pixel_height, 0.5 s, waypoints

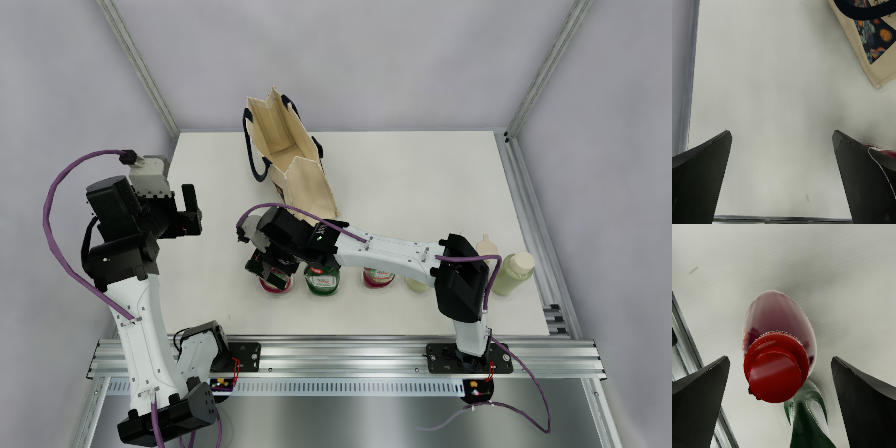R -155 796 365, -63 74 22, 34 1 94, 84. L -340 642 415, -1 54 84, 100 1 1, 85. Camera 938, -1 86 52, 100 1 0

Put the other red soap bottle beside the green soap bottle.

R302257247507500520501 L178213296500500500501
